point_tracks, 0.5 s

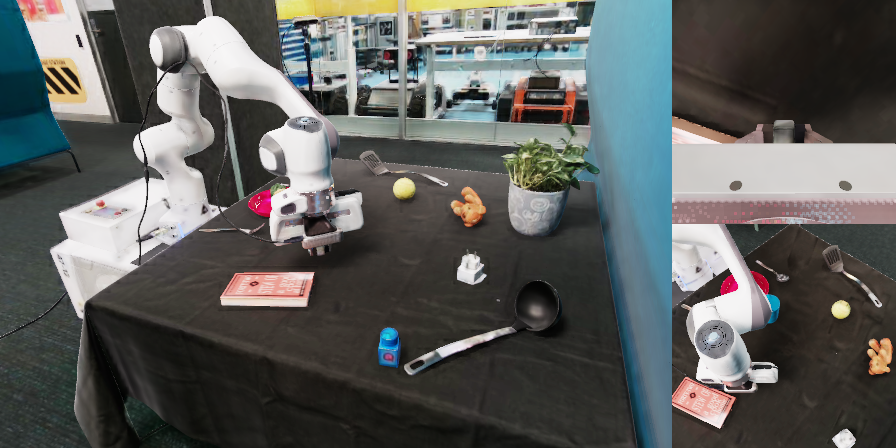R -36 53 938, 8 88 47, 96 -20 21, 18. Camera 527, -7 -89 -46
0: (314.5, 198.5, 0.881)
1: (311.6, 249.6, 0.933)
2: (328.1, 246.1, 0.942)

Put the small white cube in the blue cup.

0: (313.7, 196.2, 0.880)
1: (314.2, 246.9, 0.933)
2: (323.0, 245.1, 0.937)
